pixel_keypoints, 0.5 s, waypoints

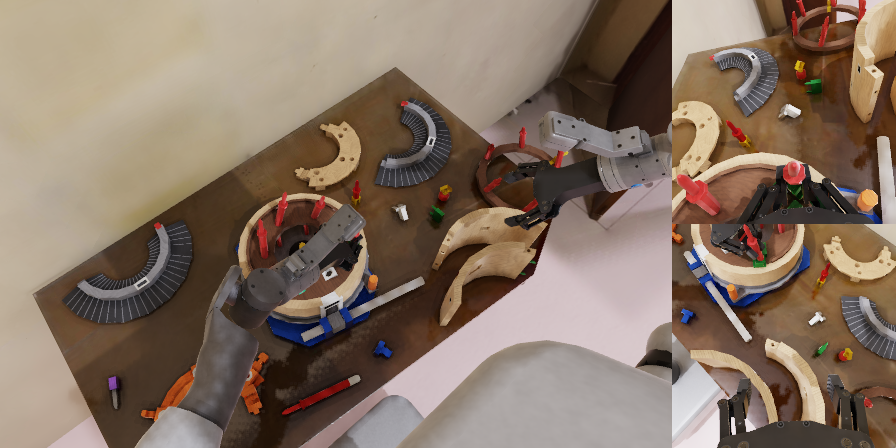R 281 -40 765, -66 24 71, 13 -90 42, 72. L 33 21 866, 57 -33 75, 67 72 -19, 13. Camera 901, 0 -48 -88

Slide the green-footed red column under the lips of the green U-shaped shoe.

R752429500676503499674424501 L478557501522525502514513499
